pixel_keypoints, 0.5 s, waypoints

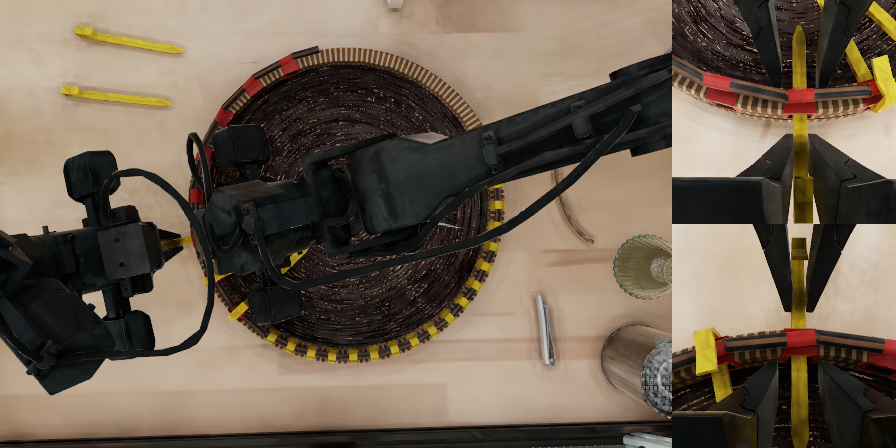R -119 10 659, -67 14 73, -22 -98 -1, 20. L -167 21 650, 55 -12 83, 21 98 1, 7. Camera 701, 1 0 -100

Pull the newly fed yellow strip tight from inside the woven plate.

R458488500386529499382500500 L232561500339544500336515500
